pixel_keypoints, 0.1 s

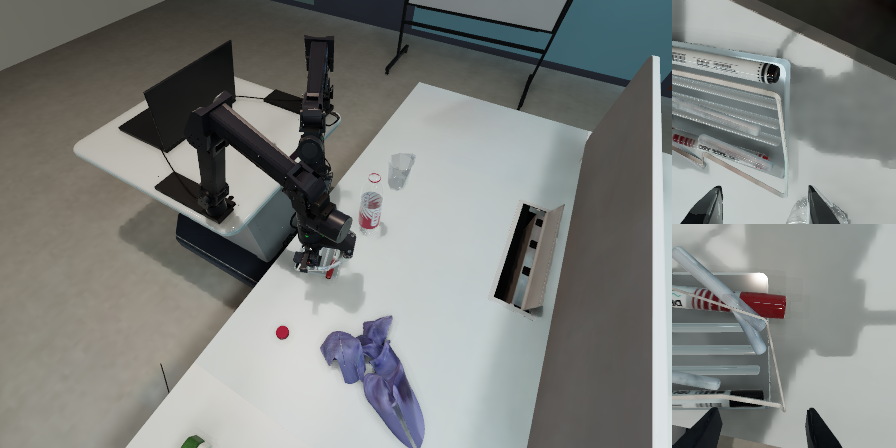R -57 82 808, 0 61 79, -21 77 -60, 42. L -44 -58 914, 9 88 47, 20 -48 85, 41. Camera 792, 0 -60 -80

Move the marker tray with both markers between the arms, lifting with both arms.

done
